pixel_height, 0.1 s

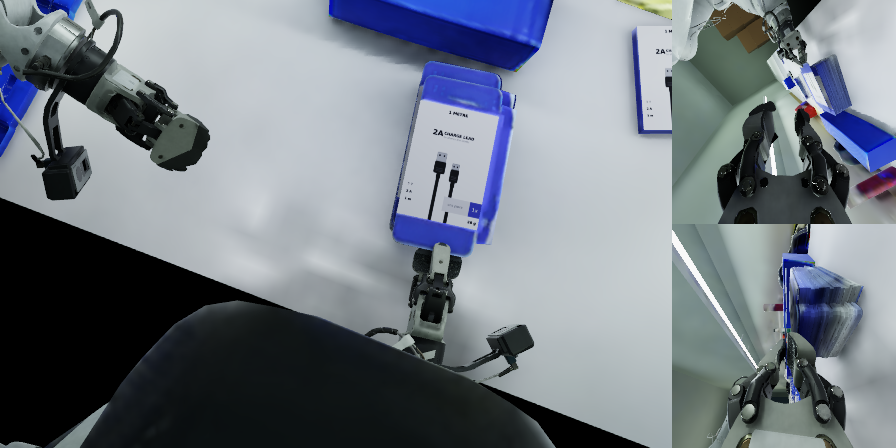R 131 940 111, 22 1 97, 0 100 -1, 2. L -150 788 205, 81 33 -49, -4 86 51, 25. Camera 1037, 0 99 15, 100 0 0

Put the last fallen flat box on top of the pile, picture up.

R439249087500500500498 L195144249500500500501
